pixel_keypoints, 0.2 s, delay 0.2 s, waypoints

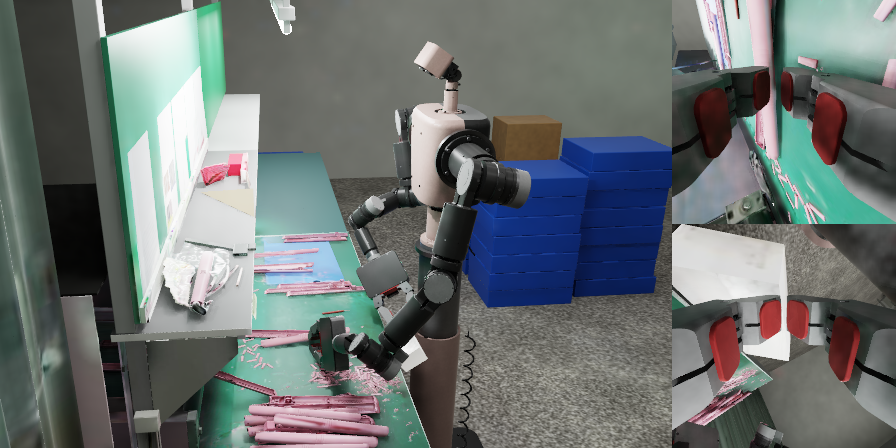R 234 339 2021, 40 83 -38, 87 -47 -11, 9. L -66 359 1954, -29 16 94, 7 99 -15, 22. Camera 1027, 0 -94 -34

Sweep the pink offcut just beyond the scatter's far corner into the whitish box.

R559611500571663500578659500 L495676503485689503484663504
